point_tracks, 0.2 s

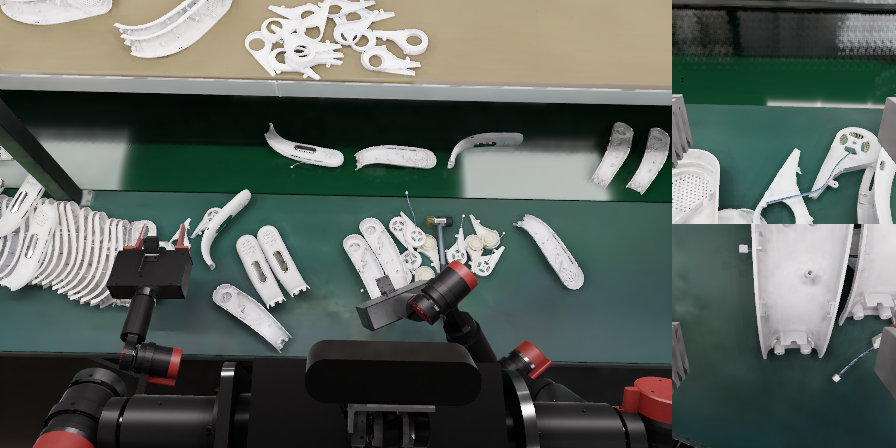R 100 162 1144, -13 10 99, 92 -35 16, 70. L -360 15 1151, 0 -73 68, 100 0 0, 70. Camera 1202, 1 -38 -92
0: (398.0, 304.4, 1.025)
1: (364.1, 310.0, 1.137)
2: (403.4, 293.8, 1.151)
10: (150.6, 276.6, 1.069)
11: (185.3, 230.9, 1.151)
12: (142.4, 231.0, 1.151)

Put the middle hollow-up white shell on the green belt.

0: (397.4, 305.1, 1.030)
1: (365.1, 309.8, 1.141)
2: (401.5, 294.9, 1.155)
10: (150.6, 276.6, 1.069)
11: (185.3, 231.0, 1.151)
12: (142.3, 231.0, 1.151)
